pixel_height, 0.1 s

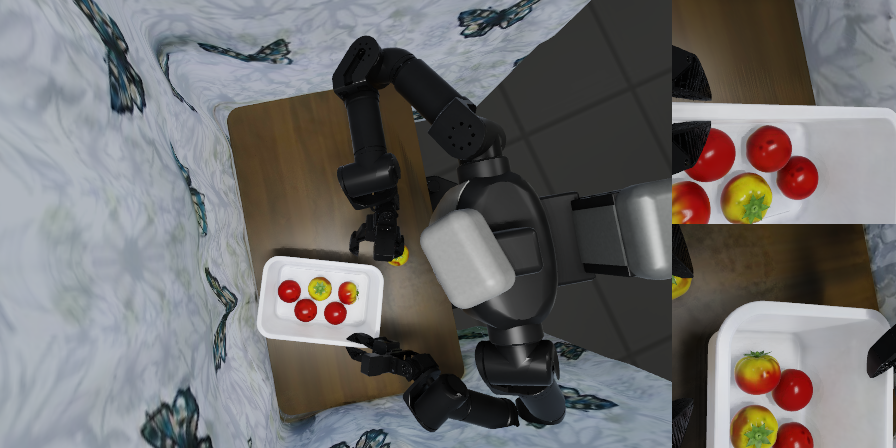R 105 1246 -33, -6 82 -56, -100 -2 9, 89. L 37 1276 -278, -67 74 8, 11 0 99, 15. Camera 1444, 0 100 5, 100 0 0

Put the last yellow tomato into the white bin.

R389245161497495498499 L350343168500500500494
